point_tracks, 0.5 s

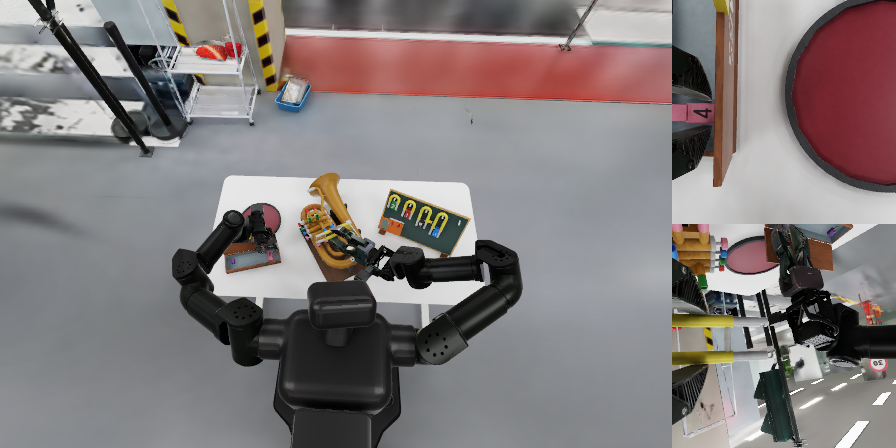R -16 35 1254, -82 -44 36, 4 -68 -73, 46. L -289 120 1505, 0 47 88, 97 -21 11, 26. Camera 1415, -1 -47 -88
0: (359.8, 249.1, 1.211)
1: (331.2, 239.5, 1.278)
2: (331.8, 227.4, 1.230)
10: (264.0, 239.8, 1.399)
11: (274.4, 250.5, 1.508)
12: (263.9, 252.8, 1.503)

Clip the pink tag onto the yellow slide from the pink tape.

0: (359.7, 249.0, 1.211)
1: (331.2, 238.3, 1.273)
2: (331.7, 228.7, 1.235)
10: (264.3, 240.8, 1.405)
11: (272.4, 252.1, 1.513)
12: (266.4, 253.3, 1.510)
